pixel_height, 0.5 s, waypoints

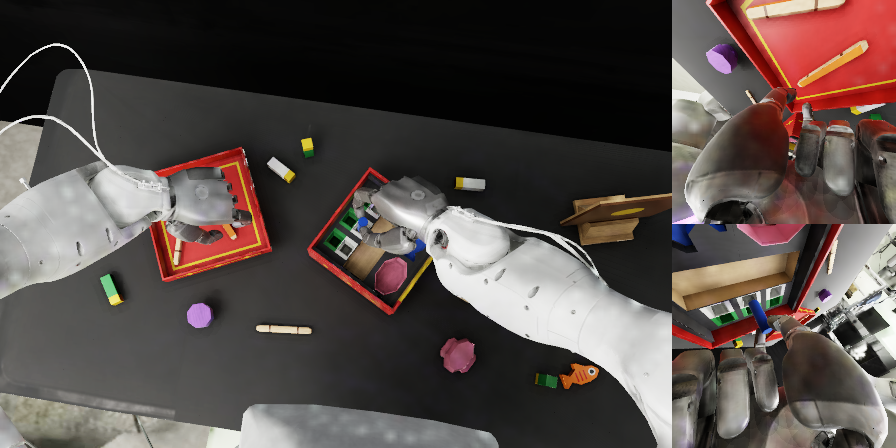R 41 931 181, -49 87 -7, 14 0 -99, 13, tips -45 -84 192, -43 -104 193, -26 -77 96, -8 -80 90, 10 -87 79. L -179 955 176, 8 99 -11, 83 0 56, 20, tips -45 81 192, -44 109 192, -25 79 99, -6 81 93, 14 87 84. Camera 1030, 0 98 19, 100 0 0

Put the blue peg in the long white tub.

R364212174500500500487t500500500i500500500r500500500 L227229075500500500502t500500500i500499500
